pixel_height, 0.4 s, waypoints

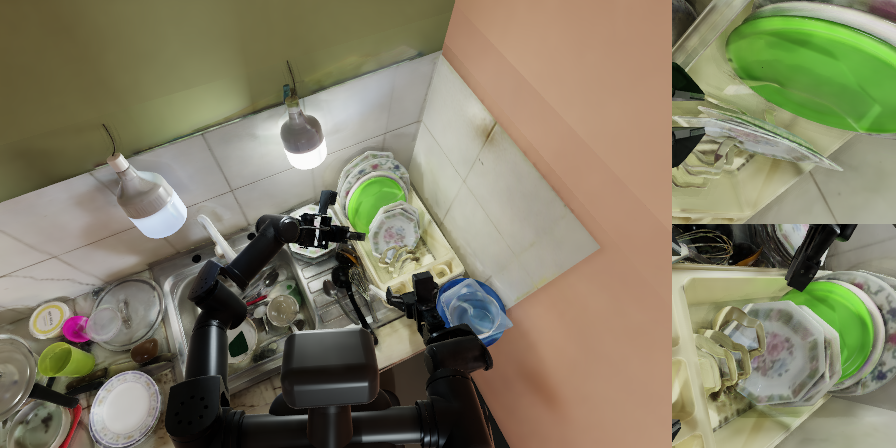R 191 1035 351, -16 58 80, 98 -1 20, 107. L 58 1077 525, 75 62 20, 64 -64 -43, 21. Camera 1194, -1 88 47, 100 2 0

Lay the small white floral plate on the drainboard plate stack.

L361237114500500500501
